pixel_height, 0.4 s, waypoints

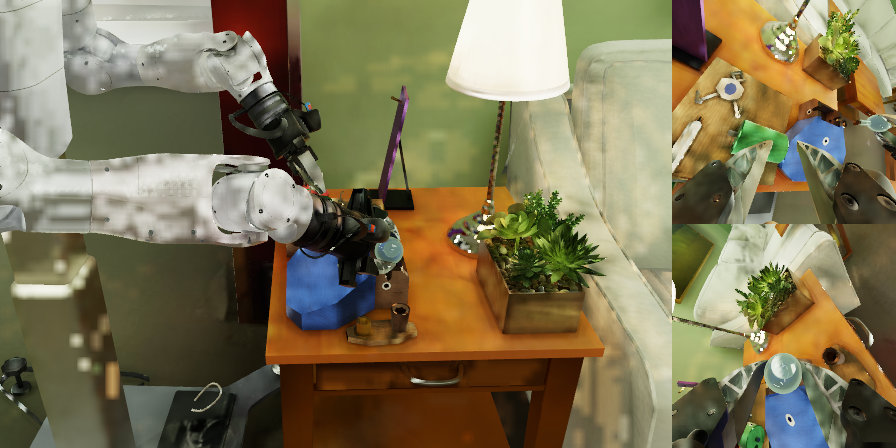R 83 531 872, 66 56 50, -16 76 -63, 46. L -34 549 1135, 55 76 -35, 20 -53 -83, 32. Camera 681, 0 49 87, 100 0 0

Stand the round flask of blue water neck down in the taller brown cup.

R396263135438474478488 L299182105552521493501
